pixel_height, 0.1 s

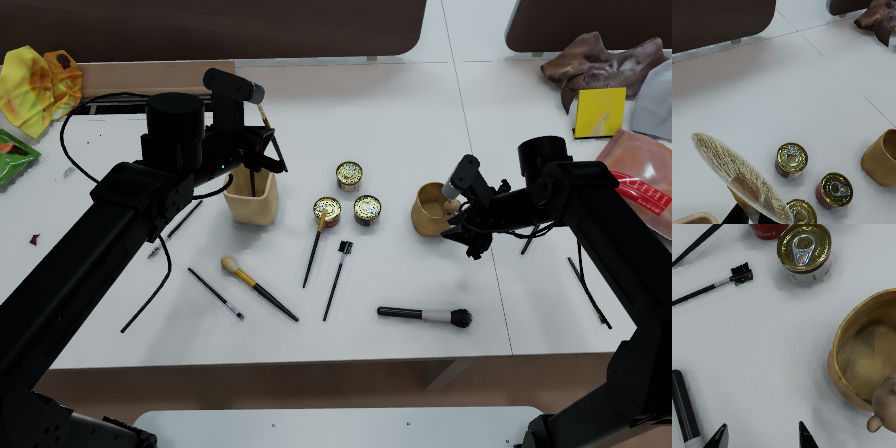R 189 723 359, -63 76 14, 50 26 83, 31. L -105 586 449, 53 48 70, 84 -16 -52, 7. Camera 849, 0 89 45, 100 0 0

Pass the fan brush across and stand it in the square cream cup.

R474235112496508490501 L247129263500486509493
